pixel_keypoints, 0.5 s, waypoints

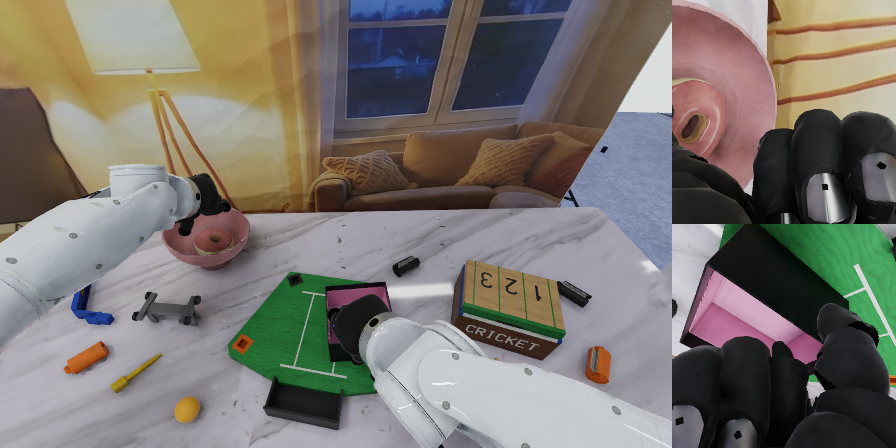R 40 202 539, 2 70 71, 7 71 -70, 37, tips -61 -107 192, -49 -155 204, -50 -116 104, -25 -109 113, -14 -106 107. L -327 -38 708, -55 33 77, 49 -61 62, 85, tips -53 87 213, -40 192 218, -23 116 122, -2 110 119, 11 106 111. Camera 619, -2 -72 -69

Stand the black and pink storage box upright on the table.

R522628539519658526523700534 L371442500377456503340497497t501500500i500500500
